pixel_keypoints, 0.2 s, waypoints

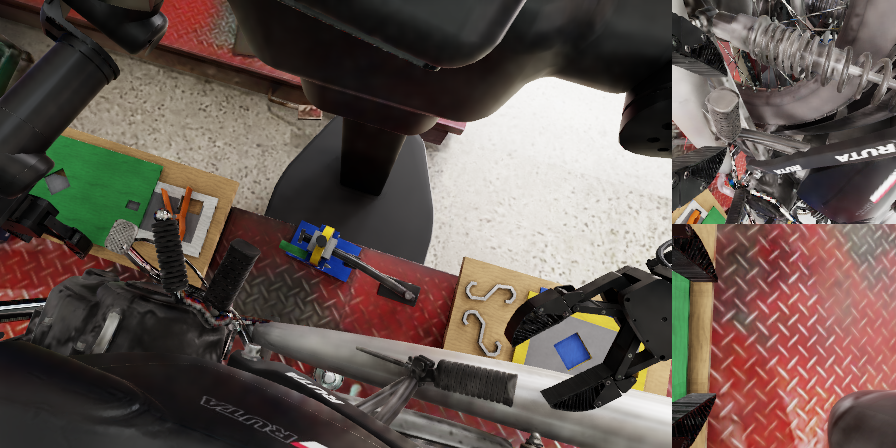R -532 47 791, -9 49 87, -96 -28 6, 105. L 215 159 448, -83 52 18, -54 -84 -5, 73. Camera 926, 0 -17 -99

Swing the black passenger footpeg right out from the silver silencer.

R192486501255547502197519501 L799637497671660501716769500
